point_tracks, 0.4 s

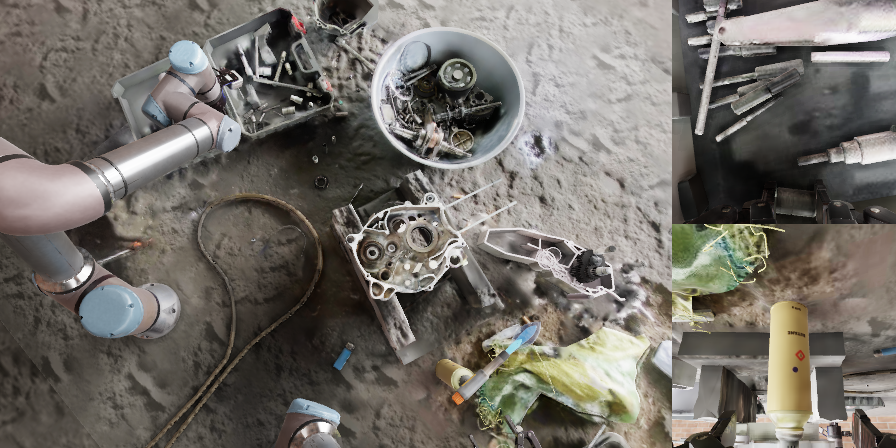R 339 451 859, -38 -72 58, -91 41 -8, 87. L -334 -310 1153, 0 20 98, -27 -94 20, 31. Camera 1097, 0 -21 -98
0: (522.5, 484.5, 0.789)
1: (507.7, 414.1, 0.864)
2: (466.2, 435.8, 0.854)
10: (212.7, 100.6, 1.036)
11: (223.6, 113.8, 1.158)
12: (227.1, 128.8, 1.148)

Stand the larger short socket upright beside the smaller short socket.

0: (522.6, 484.5, 0.789)
1: (507.8, 414.1, 0.864)
2: (466.1, 435.8, 0.854)
10: (208.1, 110.2, 1.023)
11: (221.1, 127.1, 1.143)
12: (221.5, 133.3, 1.139)
